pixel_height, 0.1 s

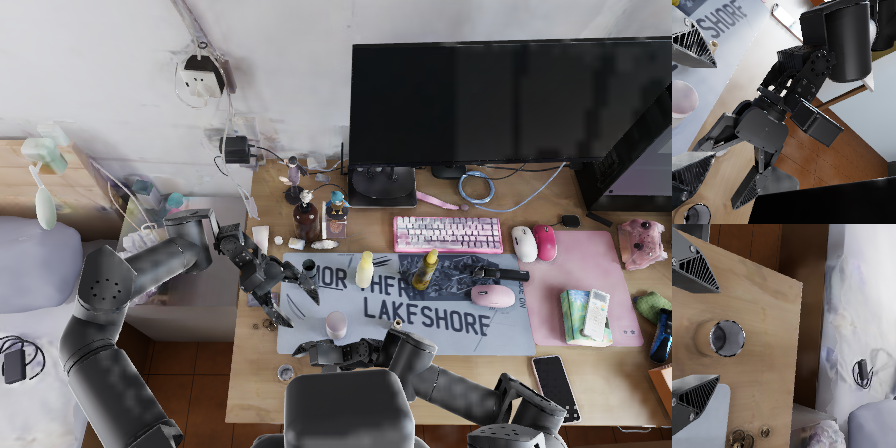R -96 1173 203, -74 67 -7, -11 -1 99, 75. L -67 1016 299, 63 58 -51, -76 35 -55, 76. Camera 1233, 0 89 46, 100 0 0

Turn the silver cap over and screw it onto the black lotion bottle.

R290372044500500500499 L305314217500499500499
